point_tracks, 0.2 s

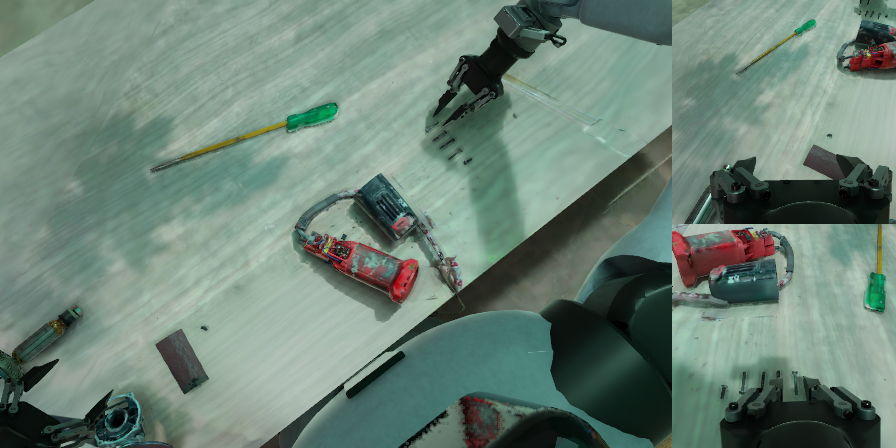R 187 -188 1046, -53 56 64, -60 -78 19, 23. L -350 212 815, 30 -42 85, 89 45 -10, 89. Camera 1011, 0 -22 -98
0: (488.4, 69.1, 0.970)
1: (449.1, 127.3, 1.042)
2: (433.7, 109.1, 1.050)
10: (16.9, 440.9, 0.713)
11: (117.0, 396.0, 0.810)
12: (50.4, 358.7, 0.821)

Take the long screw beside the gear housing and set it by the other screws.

0: (502.0, 47.9, 0.925)
1: (467.6, 119.4, 0.994)
2: (435.7, 81.8, 1.009)
10: (16.7, 441.0, 0.713)
11: (116.9, 396.2, 0.810)
12: (50.1, 358.8, 0.821)
